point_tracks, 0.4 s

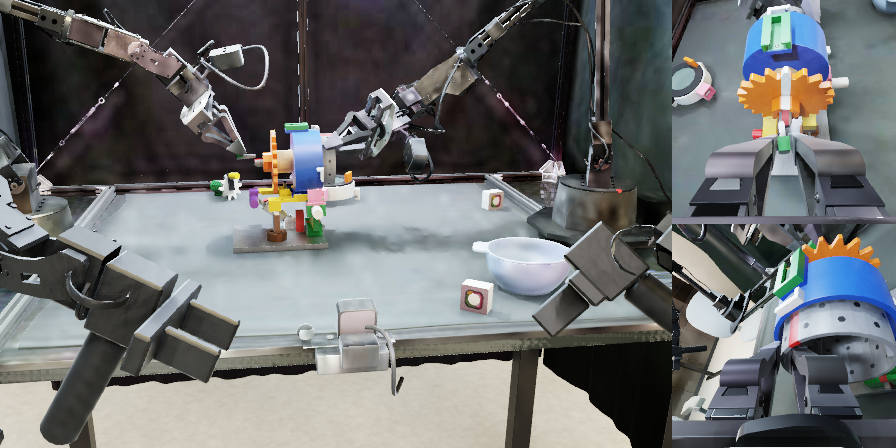R -6 -131 1078, -77 47 -43, -18 49 85, 3. L -161 -127 1083, 66 62 42, 15 44 -89, 7. Camera 369, 0 -95 -30
0: (385.7, 115.6, 1.130)
1: (333.8, 140.5, 1.068)
2: (331.4, 148.9, 1.088)
10: (184.7, 96.5, 1.033)
11: (239.5, 150.1, 1.071)
12: (239.3, 144.7, 1.095)

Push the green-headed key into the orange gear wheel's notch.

0: (385.7, 115.6, 1.130)
1: (333.7, 141.2, 1.069)
2: (331.6, 148.3, 1.086)
10: (185.6, 98.7, 1.034)
11: (239.6, 152.1, 1.075)
12: (239.5, 148.1, 1.093)
